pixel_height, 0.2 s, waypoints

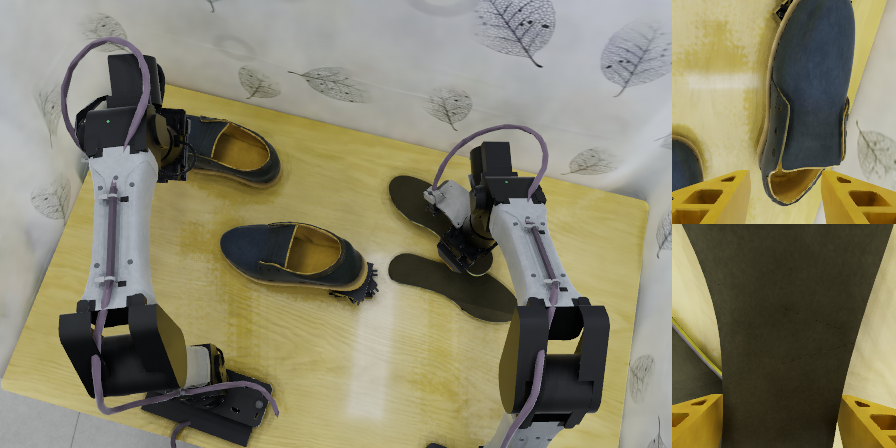R 221 1012 269, -4 100 0, 75 3 66, 55. L -244 863 376, -3 95 32, 5 -32 95, 35. Camera 1051, 0 96 29, 100 0 0

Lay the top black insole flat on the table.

R463227047508469506495 L174151187500500500501
